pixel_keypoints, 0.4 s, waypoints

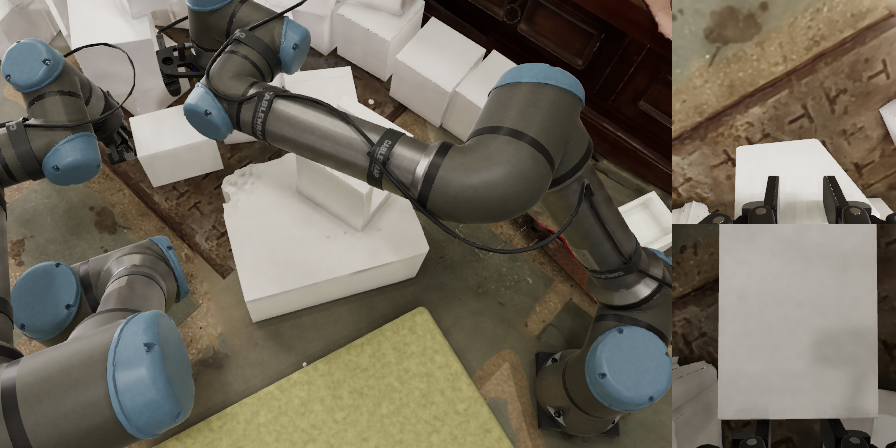R -229 -196 1120, -18 48 86, -32 -85 41, 36. L -383 -149 1093, 7 21 98, -31 -93 22, 32. Camera 1106, 2 -44 -90

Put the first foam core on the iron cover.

R382298523385380520377342522 L271358525297376522304408523
